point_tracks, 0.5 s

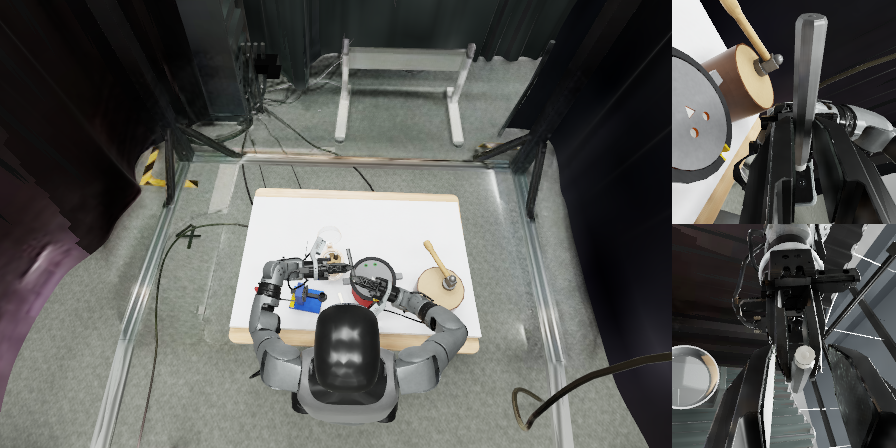R 53 155 1062, -91 -39 -11, 17 -11 -98, 30. L 38 124 1062, 99 -4 13, 13 -9 -99, 12. Camera 1224, 0 -50 -87
0: (392.3, 293.9, 1.075)
1: (352.6, 278.2, 1.086)
2: (356.4, 278.8, 1.037)
10: (307.3, 269.8, 1.046)
11: (350.3, 267.7, 1.047)
12: (348.4, 267.4, 1.078)

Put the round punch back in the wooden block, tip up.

0: (391.9, 293.9, 1.075)
1: (353.3, 278.3, 1.071)
2: (354.8, 278.5, 1.051)
10: (307.3, 269.9, 1.046)
11: (349.9, 267.7, 1.052)
12: (348.8, 267.5, 1.072)
